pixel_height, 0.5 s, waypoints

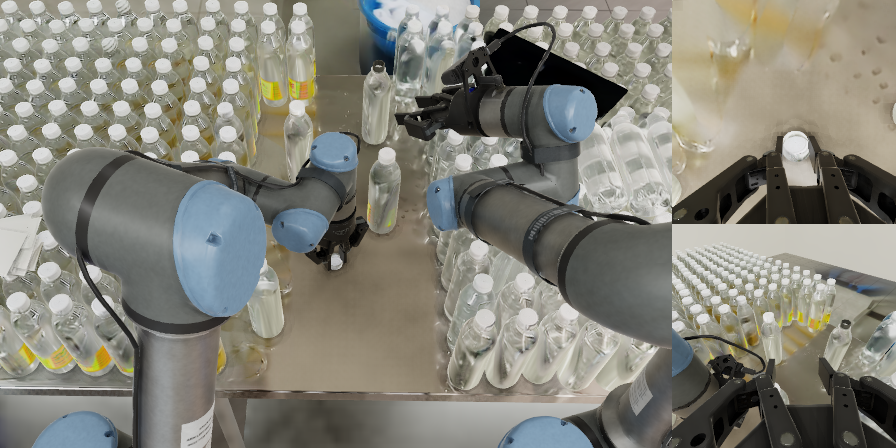R 128 775 813, -63 52 57, 67 0 74, 50. L -2 1062 696, 0 100 0, 87 0 49, 29. Camera 1077, 0 80 59, 100 0 0

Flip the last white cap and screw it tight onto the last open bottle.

R411110302500500500501 L335247061500500500471
